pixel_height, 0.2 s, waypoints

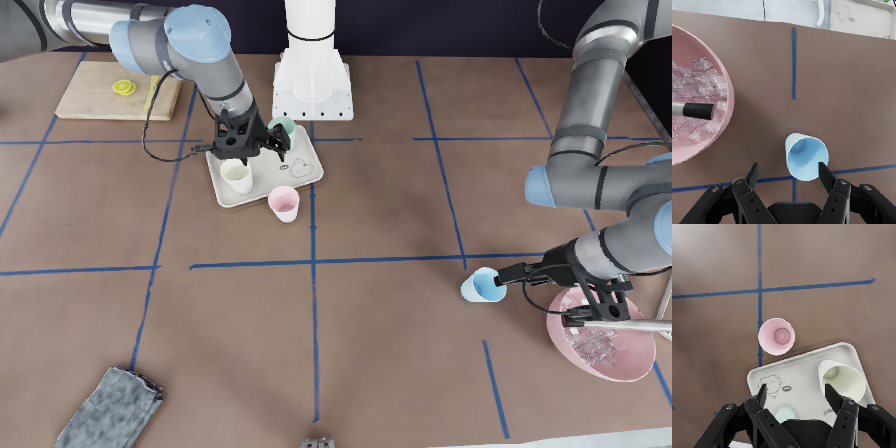R -146 569 418, 14 99 0, -99 14 -4, 88. L 417 594 134, -14 99 -1, -99 -14 -4, 88. Camera 704, 4 91 41, 100 -5 0

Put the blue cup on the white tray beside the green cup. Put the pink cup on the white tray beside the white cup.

R265191119500500499499 L513282111500500500499
